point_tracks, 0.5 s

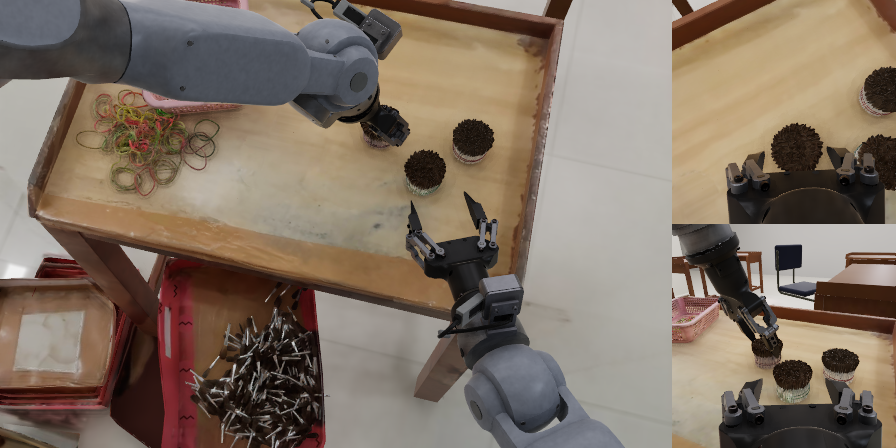R 136 -30 1028, -17 -71 68, 98 -17 7, 71. L 60 -141 1113, 23 9 97, 78 58 -24, 72. Camera 1193, 0 -39 -92
0: (465.1, 270.4, 0.947)
1: (405.3, 207.3, 1.025)
2: (473.0, 195.8, 1.032)
10: (361.4, 104.4, 0.997)
11: (404.0, 142.7, 1.102)
12: (352.8, 107.4, 1.125)

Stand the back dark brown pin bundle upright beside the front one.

0: (465.1, 270.6, 0.947)
1: (405.0, 207.5, 1.025)
2: (473.4, 195.9, 1.032)
10: (356.0, 83.0, 0.930)
11: (402.5, 125.7, 1.035)
12: (348.0, 88.3, 1.057)
